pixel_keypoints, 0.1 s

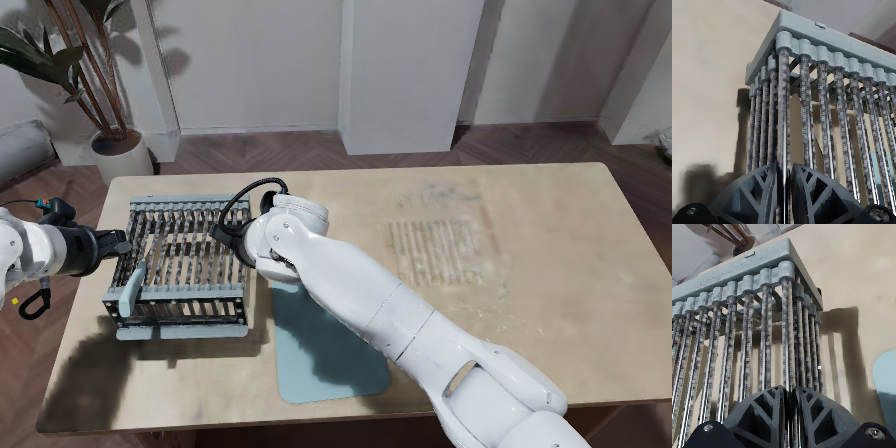R -159 42 892, -42 6 91, 88 29 38, 7. L -360 47 881, 31 3 95, 90 -32 -29, 7. Camera 864, 2 -66 -75

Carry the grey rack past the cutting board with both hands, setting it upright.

R395549499372547500383552497 L197558499263552501254557498
